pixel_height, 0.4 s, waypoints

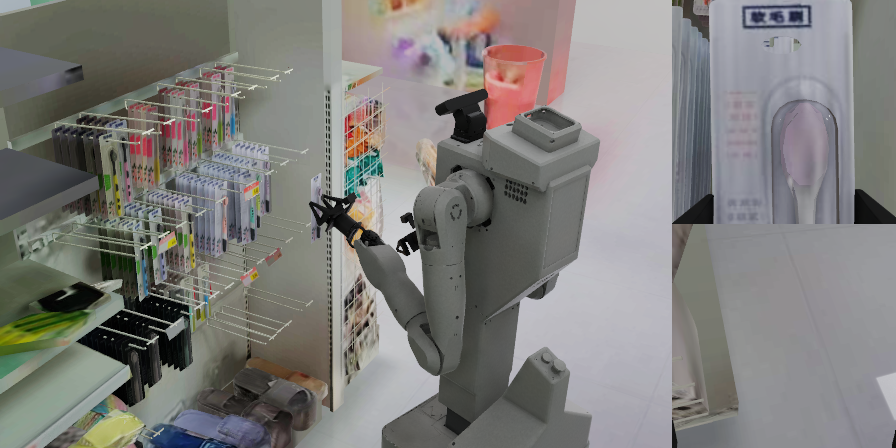R 269 1529 2784, -45 62 65, 74 -15 66, 89. L -58 1153 2380, -75 -46 48, 55 -1 84, 56. Base. Camera 1953, 0 46 89, 100 0 0

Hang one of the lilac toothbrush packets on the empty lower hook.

R407244424500500500499 L319239661499500499492 B500500500
